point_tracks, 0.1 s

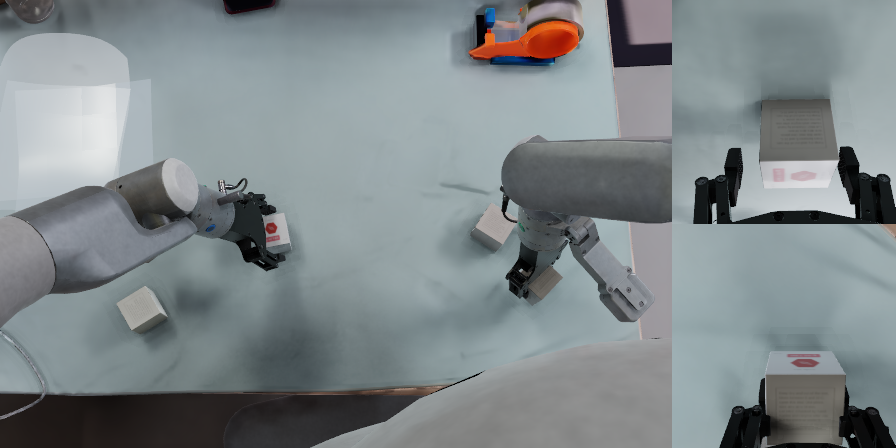R 262 70 939, 18 46 87, -72 66 -21, 38. L -91 14 974, 40 17 90, -20 -94 27, 63. Camera 985, 0 -27 -96
0: (541.3, 236.2, 0.834)
1: (548.8, 262.1, 0.945)
2: (519.9, 291.8, 0.933)
10: (221.8, 218.0, 0.867)
11: (264.7, 205.6, 0.986)
12: (275.2, 262.8, 0.963)

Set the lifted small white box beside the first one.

0: (540.3, 217.7, 0.815)
1: (534.8, 262.6, 0.918)
2: (523.5, 271.6, 0.914)
10: (208.2, 209.5, 0.833)
11: (253.6, 197.8, 0.953)
12: (266.6, 255.8, 0.929)
